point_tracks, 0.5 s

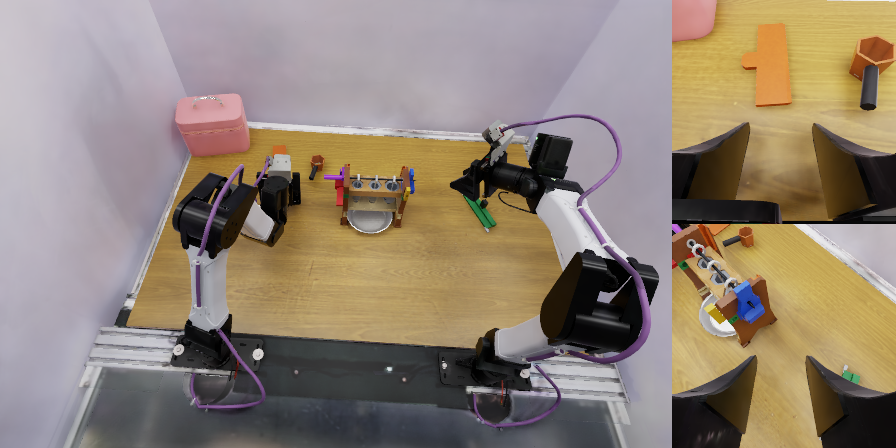R 301 -113 839, -66 -35 66, 71 -59 39, 51. L -162 -116 1037, -5 -68 73, 100 1 7, 64. Camera 843, 2 -54 -84
0: (510.8, 191.4, 0.760)
1: (452.7, 185.0, 0.825)
2: (469.5, 169.0, 0.853)
10: (278.6, 211.5, 0.949)
11: (295.8, 185.2, 1.039)
12: (267.3, 184.8, 1.034)

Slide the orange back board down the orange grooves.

0: (510.8, 191.4, 0.760)
1: (452.6, 185.1, 0.825)
2: (469.6, 168.9, 0.853)
10: (277.3, 206.7, 0.948)
11: (292.4, 177.5, 1.032)
12: (263.9, 179.2, 1.027)
